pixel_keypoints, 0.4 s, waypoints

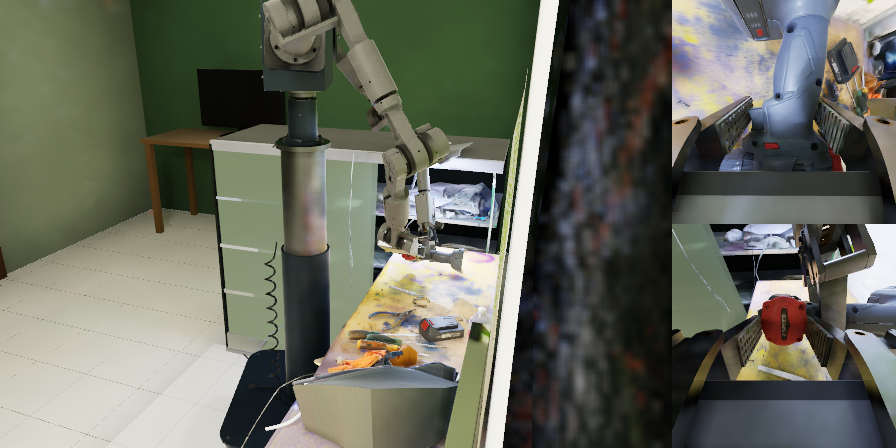R 225 86 1587, 32 20 93, 93 14 -35, 49. L 294 105 1611, 4 97 -23, -42 -19 -89, 63. Base. Camera 757, 0 -94 -34

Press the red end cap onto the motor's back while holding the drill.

R564532500568540496577542504 L590494497592548508594551485 B500500500
